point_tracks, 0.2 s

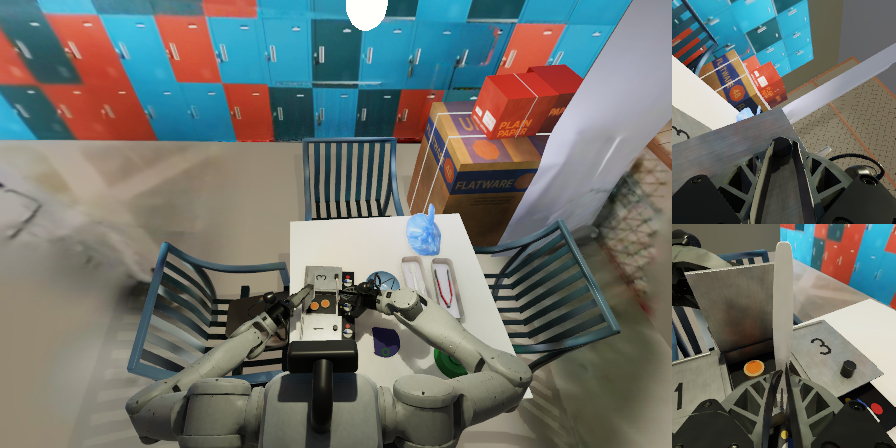R 16 243 1199, -81 -3 59, 44 -69 57, 9. L -93 217 1169, 73 -59 34, 27 -21 -94, 17. Camera 1219, 2 -62 -78
0: (370.0, 298.4, 1.128)
1: (338.8, 296.4, 1.191)
2: (342.3, 289.8, 1.207)
10: (281.4, 311.0, 1.128)
11: (310.0, 287.1, 1.151)
12: (307.9, 287.5, 1.186)

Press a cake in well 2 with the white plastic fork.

0: (378.3, 293.7, 1.131)
1: (347.6, 291.4, 1.198)
2: (349.9, 286.8, 1.209)
10: (284.0, 310.2, 1.125)
11: (312.7, 287.6, 1.162)
12: (311.1, 287.7, 1.180)
